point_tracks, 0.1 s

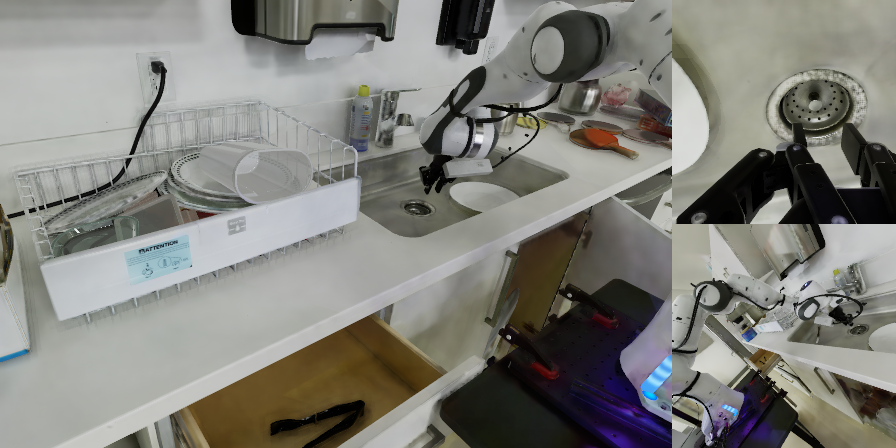R 292 -105 1327, -16 64 75, -95 11 -29, 33. Camera 499, 7 -86 -50
0: (446.5, 159.3, 1.237)
1: (440.5, 188.4, 1.335)
2: (424.9, 189.9, 1.320)

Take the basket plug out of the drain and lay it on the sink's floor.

0: (443.2, 161.2, 1.254)
1: (437.1, 189.9, 1.352)
2: (421.5, 191.1, 1.336)
